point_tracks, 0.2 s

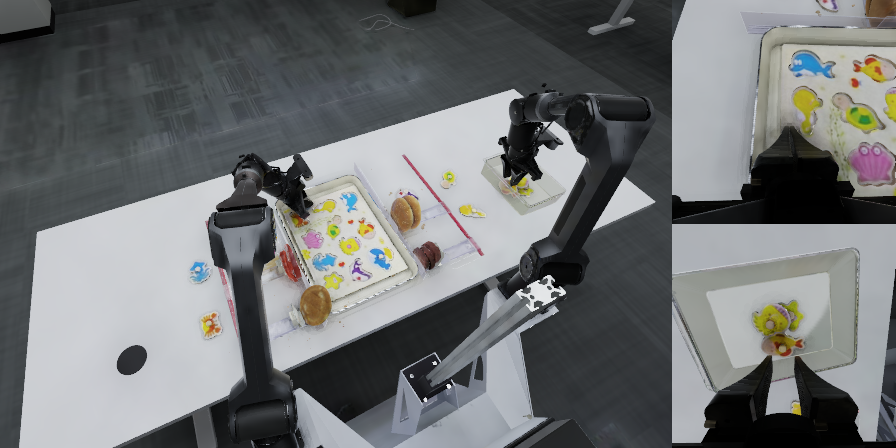R 487 -130 932, 13 62 77, 24 73 -63, 27. L -77 -59 929, 50 27 82, 46 73 -51, 0. Camera 748, 0 -57 -82
0: (525.1, 141.9, 0.839)
1: (507.2, 171.7, 0.947)
2: (517.0, 182.7, 0.917)
10: (280.5, 186.7, 0.830)
11: (309.5, 205.1, 0.923)
12: (306.5, 200.1, 0.934)

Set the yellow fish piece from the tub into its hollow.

0: (524.8, 142.4, 0.841)
1: (506.9, 171.7, 0.949)
2: (516.8, 183.0, 0.919)
